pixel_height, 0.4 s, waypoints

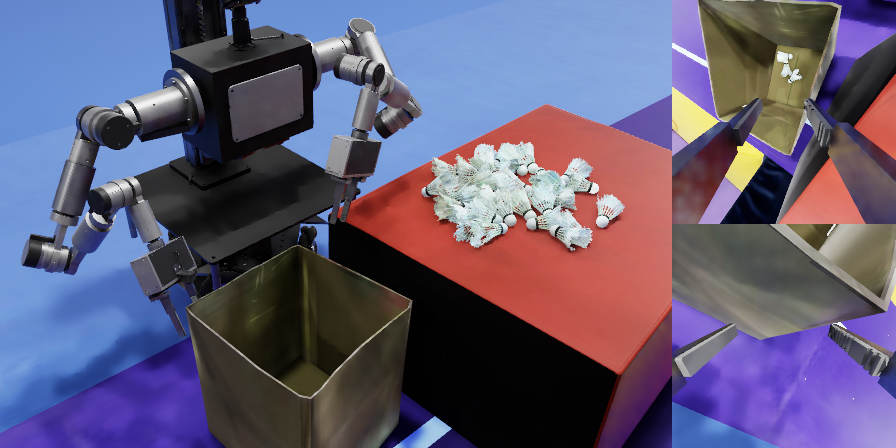R -308 985 1069, 39 83 -41, -24 -34 -91, 92. L 7 806 1205, -24 90 -35, 44 43 79, 44. Camera 1318, 0 56 83, 100 0 0

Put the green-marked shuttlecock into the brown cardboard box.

R191322334 L399190502527502484499
